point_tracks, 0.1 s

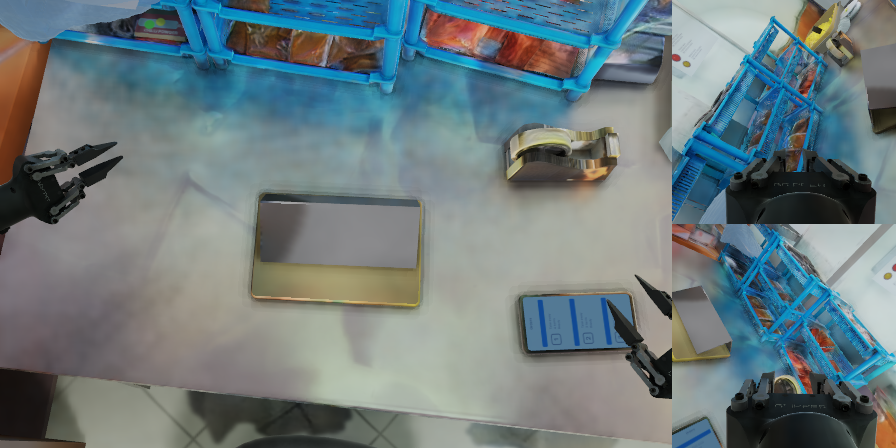R 333 82 858, -41 -70 58, 57 -69 -44, 41. L -289 -91 968, 77 -48 42, 17 79 59, 20. Camera 1119, 0 -29 -96
0: (699.0, 381.7, 0.788)
1: (607.3, 312.3, 0.871)
2: (647.0, 277.4, 0.844)
10: (24.8, 196.6, 0.917)
11: (117.7, 166.5, 0.980)
12: (106.9, 140.2, 0.956)

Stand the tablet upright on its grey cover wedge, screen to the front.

0: (683.8, 369.2, 0.787)
1: (597.3, 299.0, 0.870)
2: (623.8, 271.2, 0.846)
10: (42.9, 188.1, 0.923)
11: (133.5, 157.3, 0.982)
12: (129.9, 143.9, 0.968)
